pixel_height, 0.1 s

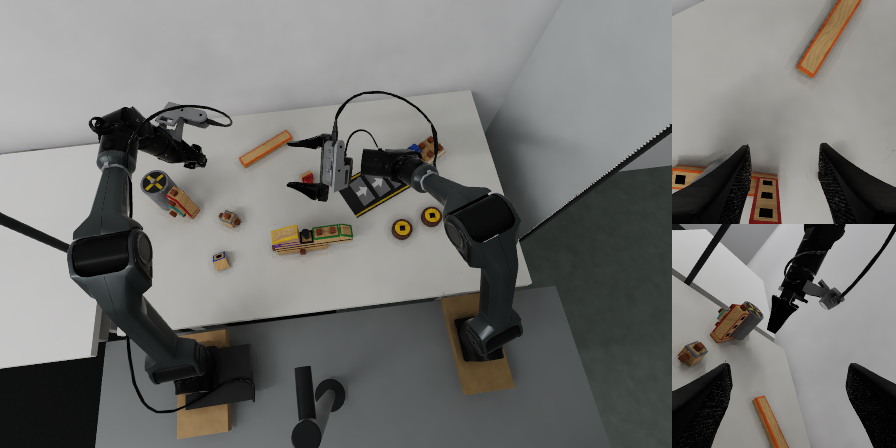R -104 703 419, -98 7 17, 8 -69 72, 88. L -356 756 468, 18 95 27, 93 -8 -35, 53. Camera 908, -2 93 37, 100 2 0

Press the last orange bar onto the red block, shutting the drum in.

R294165205500500500501 L208154134508523495499
